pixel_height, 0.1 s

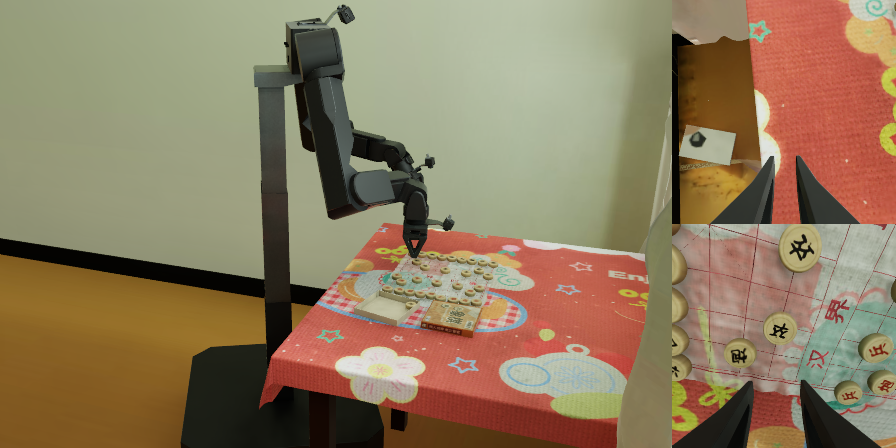R 221 743 1807, 0 100 0, -13 0 -99, 34. L 273 686 2121, 50 83 -25, -44 0 -90, 16. Base. Camera 797, 0 34 94, 100 0 0

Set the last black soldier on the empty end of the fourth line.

R414259055501494500489 L421198111500500500500
